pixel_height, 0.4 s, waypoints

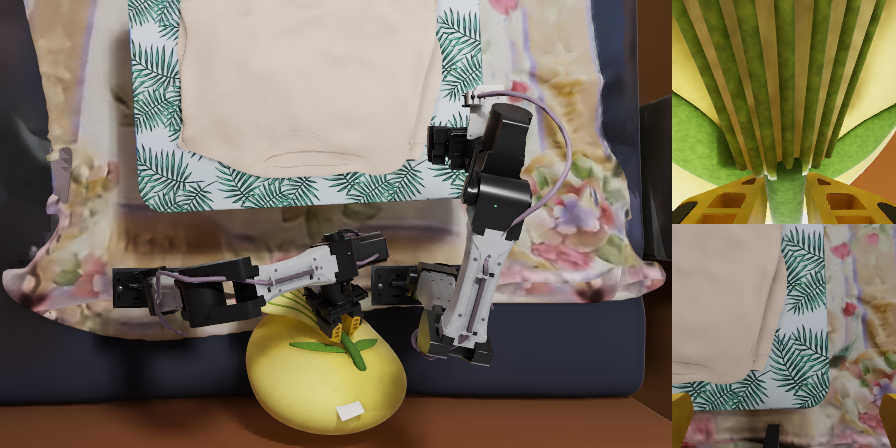R 236 1200 126, -1 88 47, 100 0 3, 94. L 31 1426 -238, 11 43 -90, 86 41 30, 17. Camera 1782, 1 100 -2, 100 -1 0

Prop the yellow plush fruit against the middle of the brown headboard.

R472131582 L341338354506500500483
